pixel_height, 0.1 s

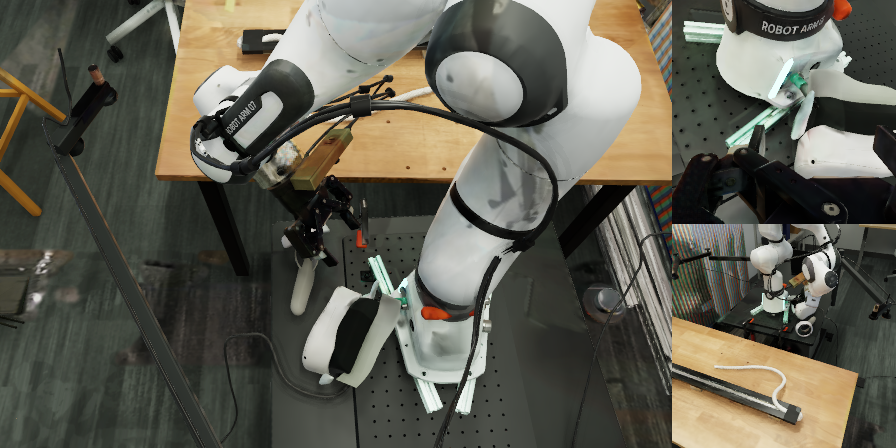R 25 846 389, 60 64 -47, -43 -23 -87, 84. Camera 1027, 1 89 45, 100 -1 0

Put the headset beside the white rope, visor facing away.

R352254170501501500460
